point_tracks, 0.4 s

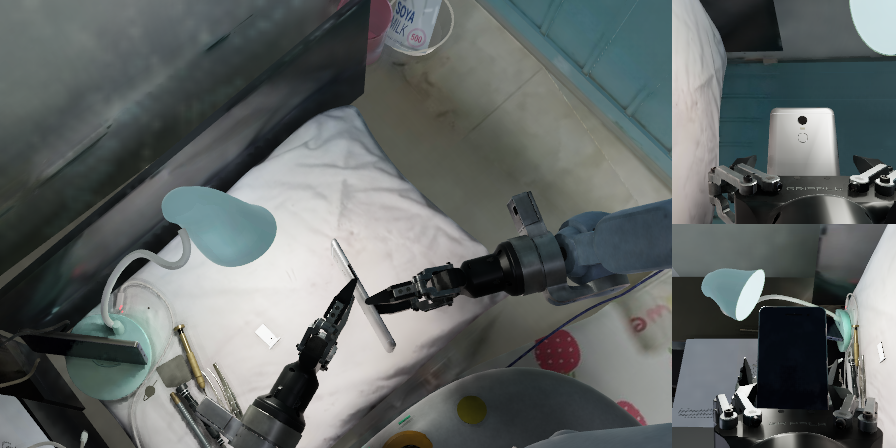R 43 102 1206, -97 25 -6, 1 25 97, 77. L 23 78 1210, 50 -84 21, 0 -25 -97, 104. Camera 1352, 0 -25 -97
0: (462.1, 281.5, 1.213)
1: (371.2, 299.2, 1.159)
2: (369.0, 311.9, 1.253)
10: (305.7, 369.4, 1.184)
11: (355.5, 276.7, 1.150)
12: (353.6, 295.0, 1.270)

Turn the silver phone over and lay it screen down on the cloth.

0: (460.6, 280.5, 1.213)
1: (369.7, 298.7, 1.164)
2: (367.4, 310.0, 1.246)
10: (306.4, 369.7, 1.185)
11: (357.5, 277.5, 1.152)
12: (354.5, 296.0, 1.272)
